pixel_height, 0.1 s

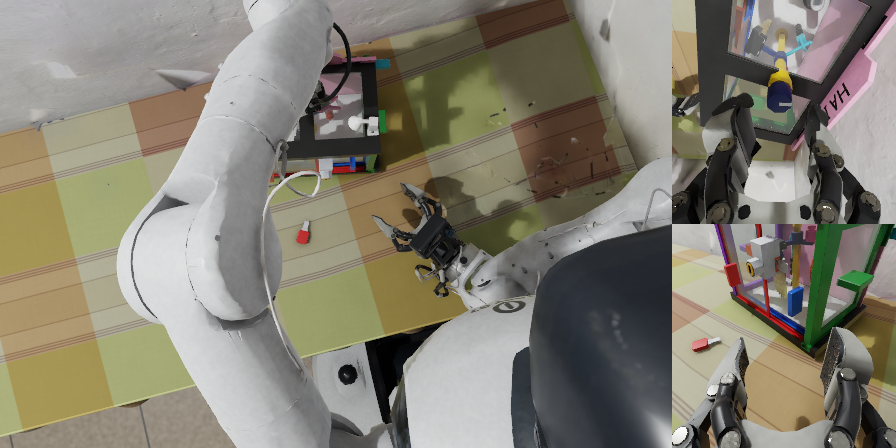R 86 1093 132, -75 3 66, 66 0 75, 70. L -56 931 282, 0 100 0, -40 -1 91, 43. Camera 1185, -1 100 8, 100 1 0

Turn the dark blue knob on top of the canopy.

R389202092500500500499 L304094243500500500501
